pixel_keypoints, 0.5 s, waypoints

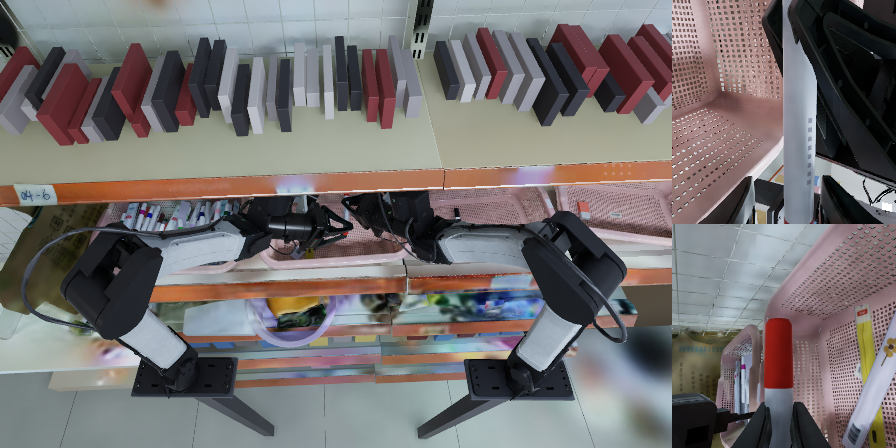R 29 -47 887, -71 -31 63, 42 53 74, 11. L 17 13 852, 90 7 44, 41 -52 -75, 32. Camera 867, -1 -55 -84

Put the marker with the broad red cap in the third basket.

R555495502512467507515475498 L436504476495500482485517483
